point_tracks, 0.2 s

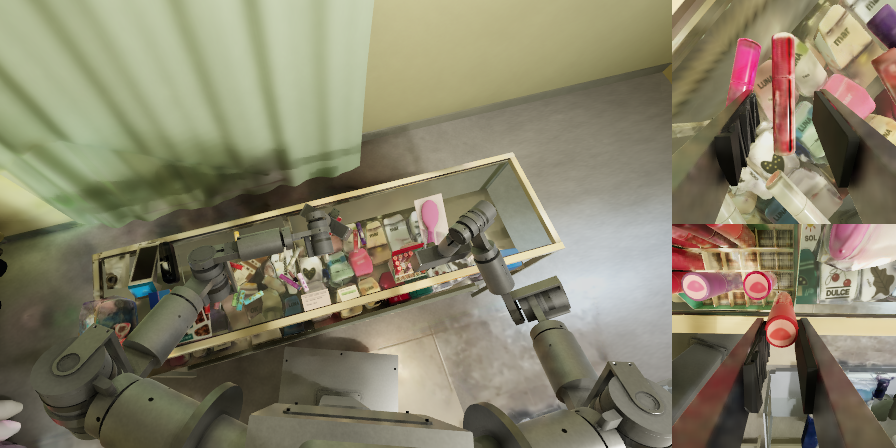R 304 138 1206, -2 38 93, 96 -26 13, 15. L -11 6 1328, 16 9 98, 85 49 -18, 32. Camera 1272, 2 -38 -92
0: (439.9, 255.5, 1.095)
1: (424.6, 268.0, 1.204)
2: (434.7, 265.0, 1.209)
10: (326.8, 222.5, 1.210)
11: (339.0, 229.4, 1.323)
12: (326.7, 222.3, 1.333)

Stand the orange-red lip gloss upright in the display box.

0: (441.5, 255.8, 1.095)
1: (428.2, 267.7, 1.205)
2: (433.9, 266.1, 1.207)
10: (327.2, 222.5, 1.212)
11: (338.3, 228.7, 1.326)
12: (328.0, 222.9, 1.334)
